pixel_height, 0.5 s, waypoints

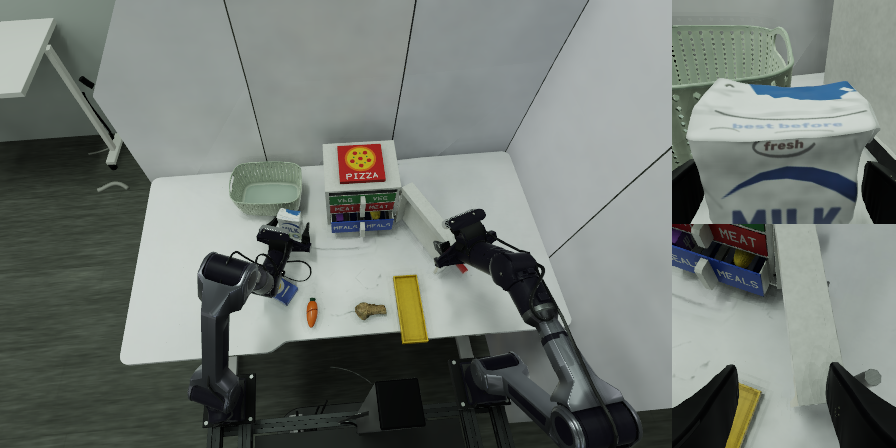R 244 809 396, -28 74 61, 90 -1 43, 50. L -148 983 541, 23 25 94, 97 1 -23, 89. Camera 1038, -2 88 48, 100 2 0

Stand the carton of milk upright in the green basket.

L292223062481500504501
